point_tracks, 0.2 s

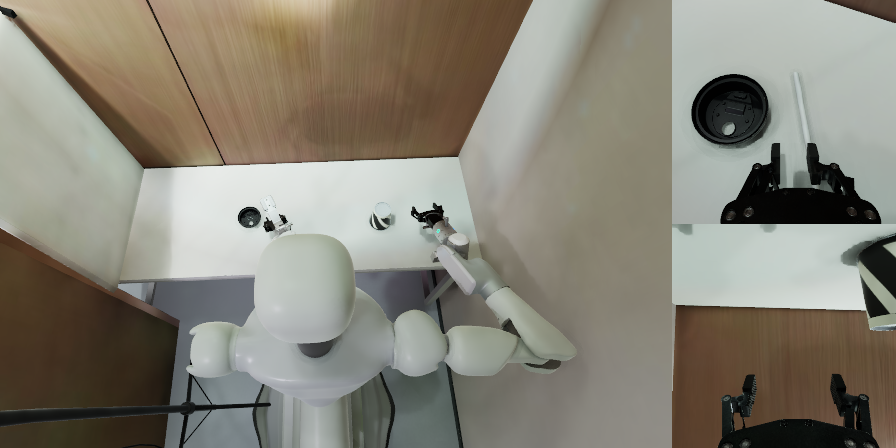R 313 -54 1229, -17 -50 85, -98 18 -9, 69. L -245 -21 1331, -40 -36 84, 87 -44 22, 24. Camera 1230, 0 -45 -89
0: (439.1, 226.0, 1.128)
1: (436.9, 206.5, 1.233)
2: (412.7, 210.9, 1.225)
10: (280.2, 230.5, 1.230)
11: (277.2, 216.1, 1.336)
12: (266.6, 221.2, 1.326)

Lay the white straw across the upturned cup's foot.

0: (438.7, 226.1, 1.128)
1: (436.6, 206.5, 1.234)
2: (412.1, 211.0, 1.226)
10: (284.0, 227.8, 1.230)
11: (279.1, 214.7, 1.336)
12: (270.1, 219.5, 1.327)
